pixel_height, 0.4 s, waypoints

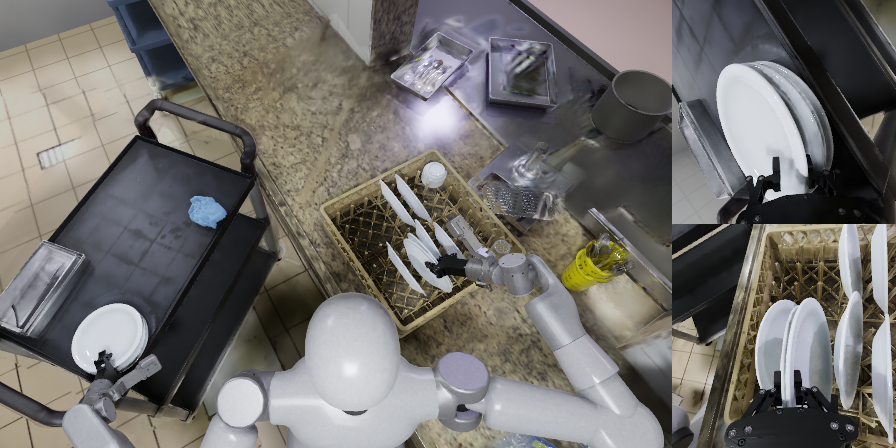R 265 1060 445, -56 71 42, 73 20 65, 13. L -633 1205 205, -33 73 60, 35 69 -64, 27. Camera 1308, 0 88 47, 100 0 0

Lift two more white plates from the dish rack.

R432257278503501500488 L111365109495500498499
